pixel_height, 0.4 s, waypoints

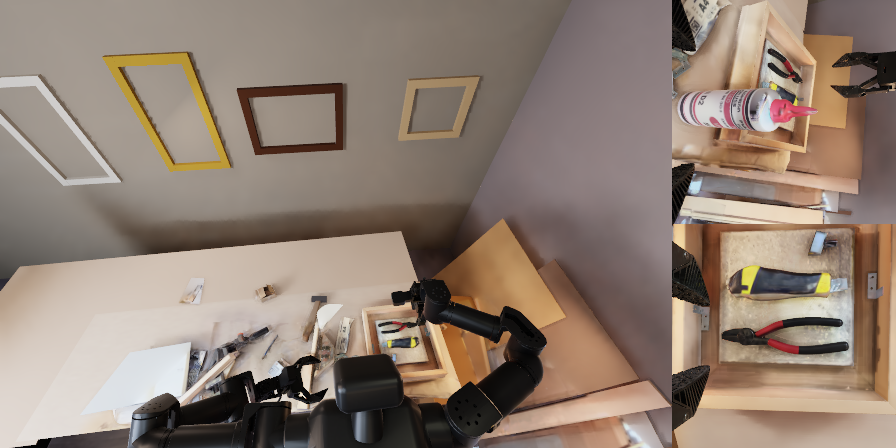R 326 1167 487, 4 100 0, -9 1 100, 56. L -56 1165 258, 86 42 30, 33 0 -95, 94. Camera 1336, -2 75 66, 100 2 0

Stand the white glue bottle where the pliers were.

R416316169500500500499 L328374168500500501499
